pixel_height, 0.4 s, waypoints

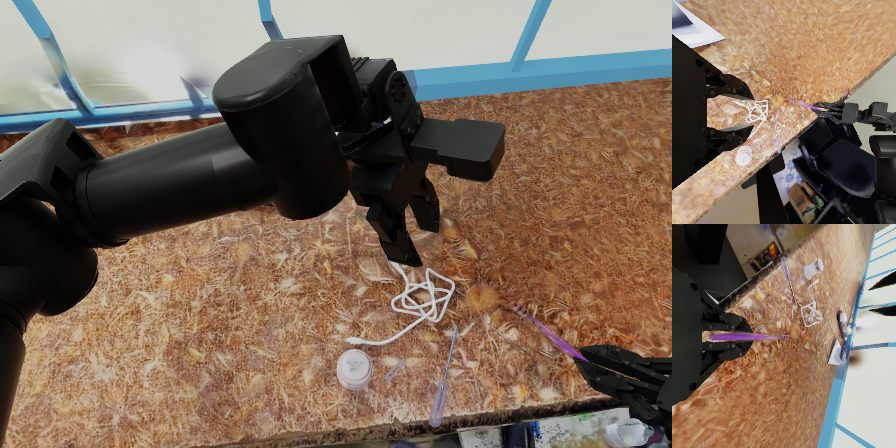R 372 721 145, -53 69 50, 69 0 73, 14. L 108 557 262, 37 91 -20, -48 0 -88, 49. Camera 740, 0 89 46, 100 0 0

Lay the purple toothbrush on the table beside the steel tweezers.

R587361019500500500520 L420242183500500500502
